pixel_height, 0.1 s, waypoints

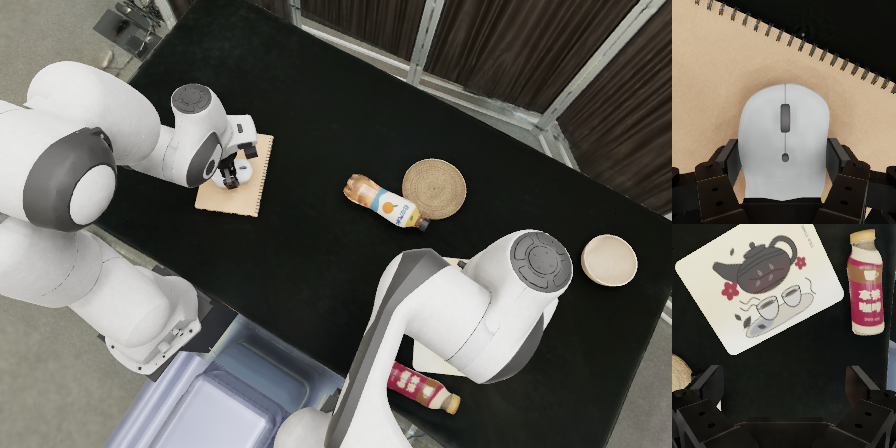R 213 831 104, -2 100 0, -57 -1 -82, 85. L -250 1085 444, 1 100 -1, 27 -1 -96, 57. Camera 1124, 0 96 28, 100 0 0

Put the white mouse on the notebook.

L233168031501501501460
